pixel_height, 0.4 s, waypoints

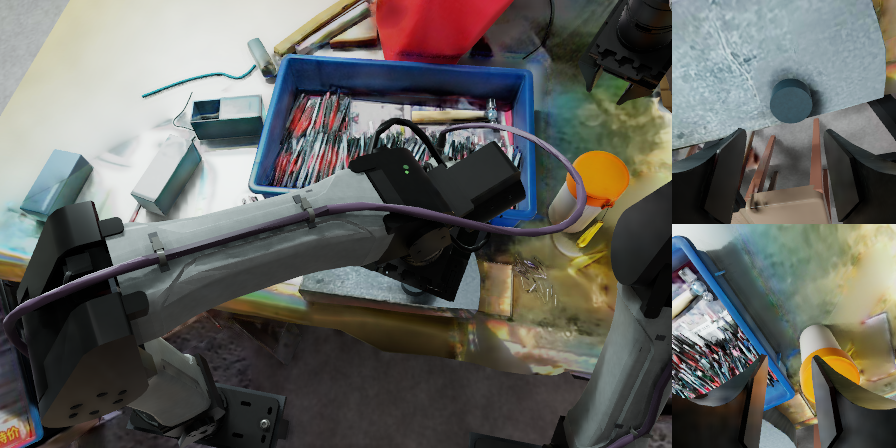R 315 498 425, 27 91 32, 78 -1 -63, 35. L 50 581 207, 13 95 28, 91 0 -42, 65. Camera 693, -7 90 44, 100 8 0

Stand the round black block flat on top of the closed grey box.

R616086215500490501501 L413274103502498500499
